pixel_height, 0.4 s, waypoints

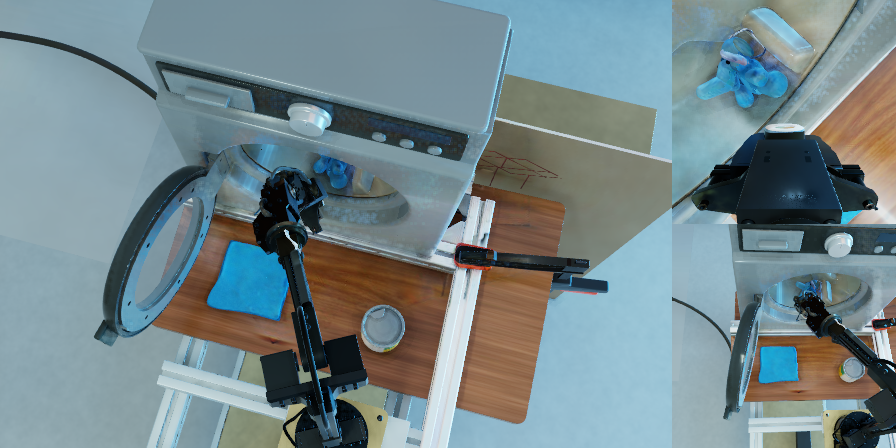R -47 1079 372, 17 94 30, 46 19 -87, 32. Camera 1227, 0 95 30, 100 0 0

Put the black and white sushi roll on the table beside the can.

R327260128489532501468
